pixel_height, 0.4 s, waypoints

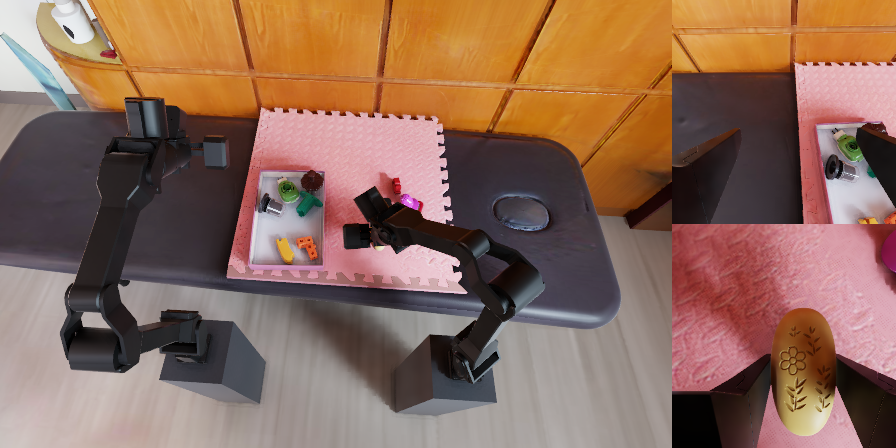R 124 881 462, -3 91 42, 100 0 8, 39. L -284 612 531, 4 62 78, 100 -1 -5, 85. Camera 926, 2 87 49, 100 -2 0

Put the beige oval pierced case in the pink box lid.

R315222091500455500486 L193145315500500500500
